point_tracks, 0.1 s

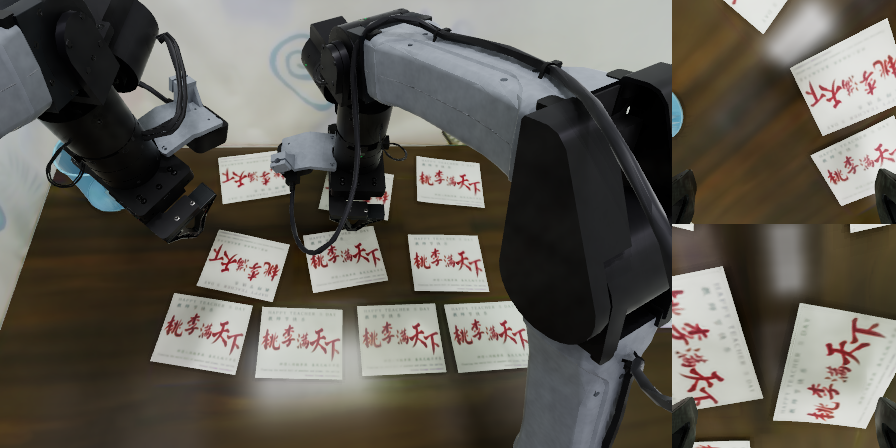R 21 -42 593, -6 47 88, -2 -88 47, 98. L -197 -25 483, -1 38 93, 78 58 -23, 98. Camera 554, 5 -50 -87
0: (359.8, 139.0, 0.487)
1: (352.3, 231.4, 0.566)
2: (349.3, 160.2, 0.621)
10: (113.8, 144.4, 0.372)
11: (200.4, 231.9, 0.470)
12: (129.8, 173.7, 0.497)

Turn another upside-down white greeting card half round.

0: (367.7, 119.5, 0.524)
1: (353.1, 209.5, 0.600)
2: (363.4, 146.0, 0.658)
10: (172.5, 168.5, 0.400)
11: (215.3, 269.9, 0.481)
12: (198.4, 186.1, 0.532)
